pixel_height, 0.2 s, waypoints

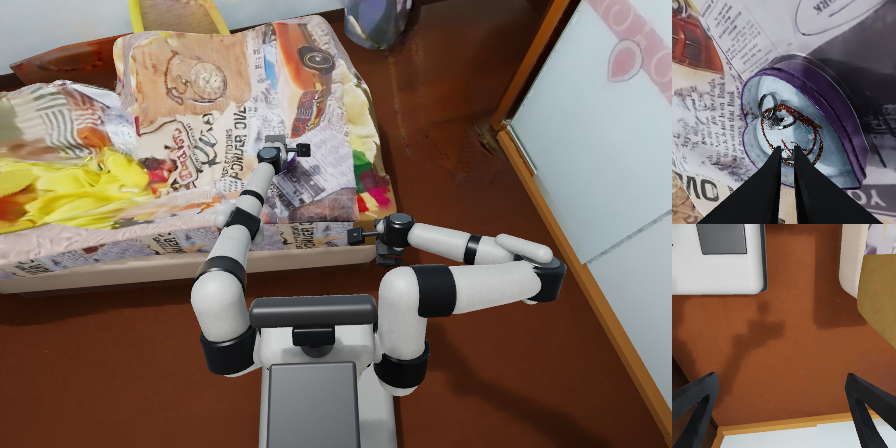R 142 1053 454, 0 100 -4, -1 4 100, 89. L -187 1122 833, -2 87 50, 3 50 -87, 9. Camera 1171, 0 89 46, 100 0 0

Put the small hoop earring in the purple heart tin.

R386251118500500500501 L280156043501500499497
